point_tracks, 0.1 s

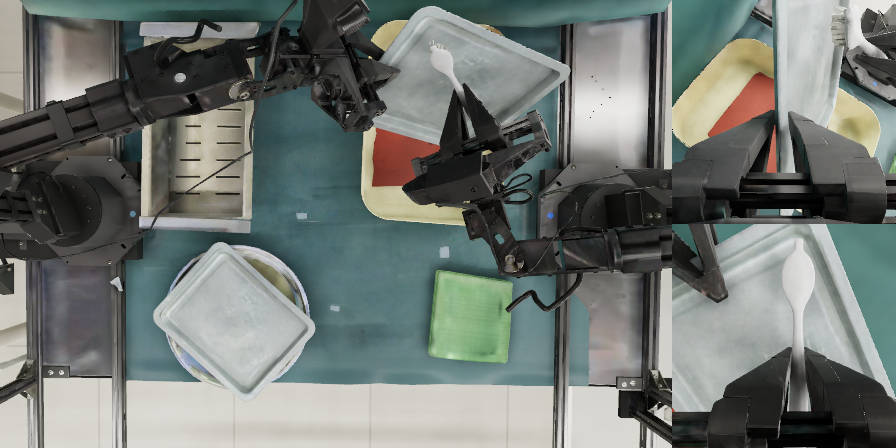R 152 -159 535, -23 -96 17, 80 -28 -53, 6. L 69 -198 558, 82 -21 53, 39 89 -25, 7. Camera 859, -1 2 -100
0: (488.9, 186.8, 0.515)
1: (450.4, 98.4, 0.542)
2: (470.9, 88.9, 0.528)
10: (309.4, 69.7, 0.494)
11: (394.5, 76.3, 0.555)
12: (385.7, 59.5, 0.561)

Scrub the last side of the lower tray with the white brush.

0: (494.4, 210.3, 0.502)
1: (456.9, 118.8, 0.531)
2: (472.6, 111.5, 0.520)
10: (309.4, 69.7, 0.494)
11: (393.4, 74.1, 0.555)
12: (386.8, 61.5, 0.560)
